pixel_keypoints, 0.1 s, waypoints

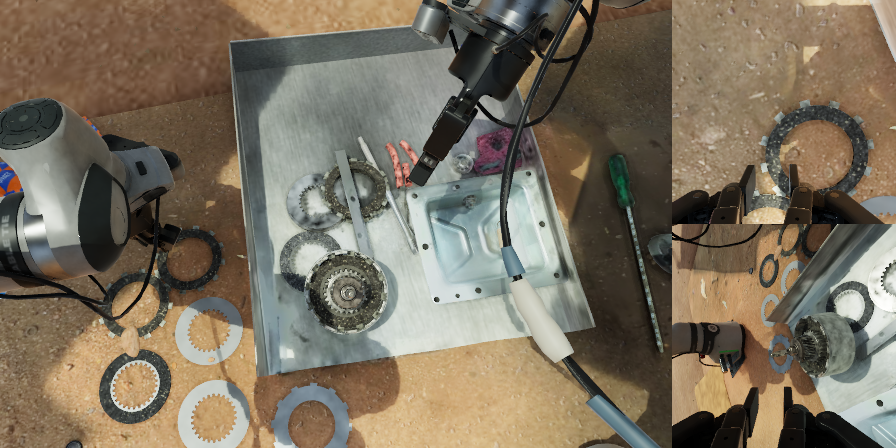R 106 -64 578, -46 81 37, 27 -27 92, 25. L -299 30 776, 0 36 93, 95 29 -11, 33. Camera 784, 0 -37 -93

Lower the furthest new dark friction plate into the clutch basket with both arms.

R620286530568423517571418510 L298491539341539532311523533
